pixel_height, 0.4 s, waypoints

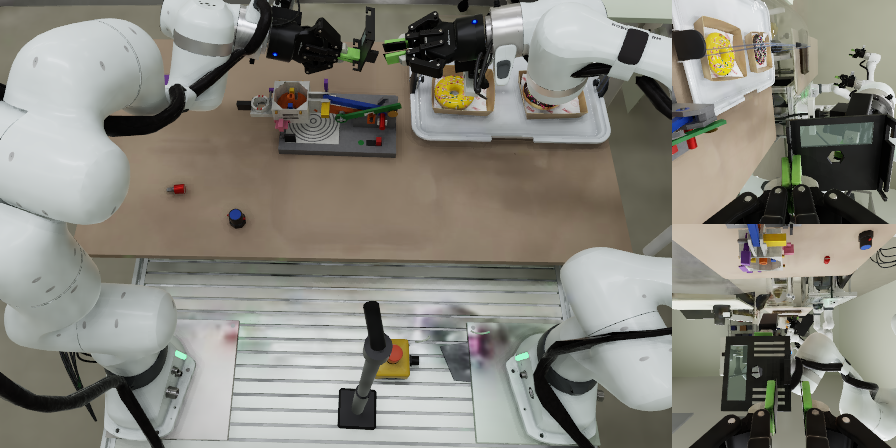R 99 744 683, -96 26 3, -3 0 -100, 25. L 29 792 717, 97 25 -4, 26 -97 0, 4. Camera 1051, 0 91 42, 100 0 0

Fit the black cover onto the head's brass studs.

R379054300500500500501 L352056259500500500497
